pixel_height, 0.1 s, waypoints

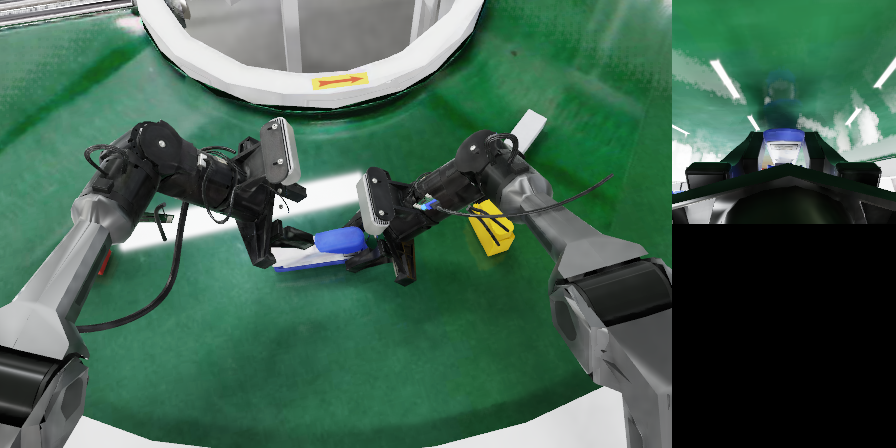R 23 808 399, -71 69 -15, 17 -4 -98, 35. L -46 722 399, 66 74 10, -15 0 99, 52. Camera 829, 0 88 47, 100 0 0

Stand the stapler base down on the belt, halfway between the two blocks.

R353243015504503498465 L299216107500499500499
